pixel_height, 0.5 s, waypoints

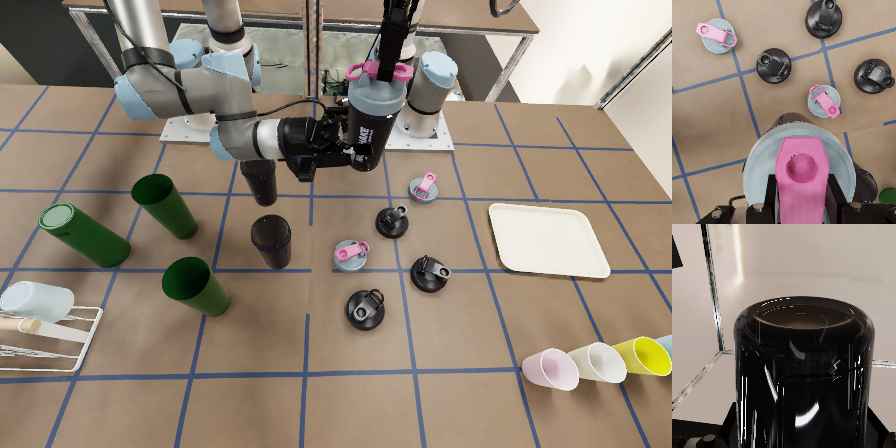R 90 359 401, 96 -26 -14, 15 0 99, 73. L 89 235 400, 1 100 0, -23 0 -97, 33. Camera 709, 5 86 50, 100 -6 0

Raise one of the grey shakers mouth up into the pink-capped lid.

R373134349500500500459 L386072466500500500467
